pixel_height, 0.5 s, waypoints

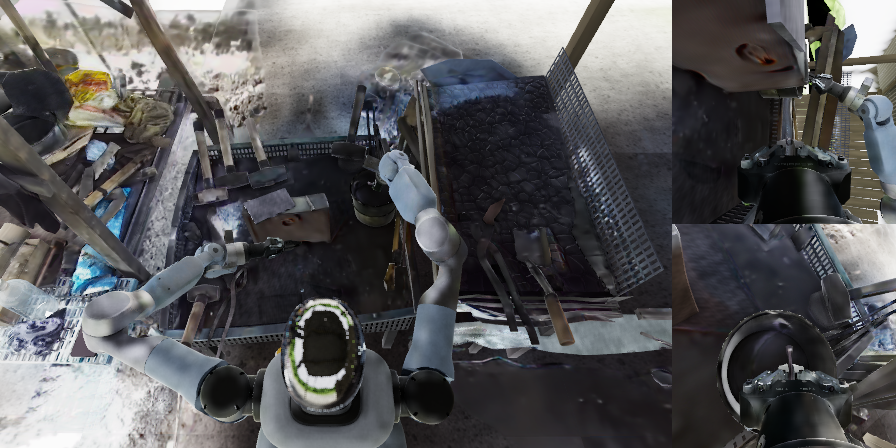R 156 1137 956, -9 88 47, 42 -40 82, 8. L -134 1115 671, 91 25 33, 25 -97 5, 12. Camera 1816, 0 83 56, 100 0 0

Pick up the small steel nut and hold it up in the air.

R374194605502504498492 L298244701500500500488
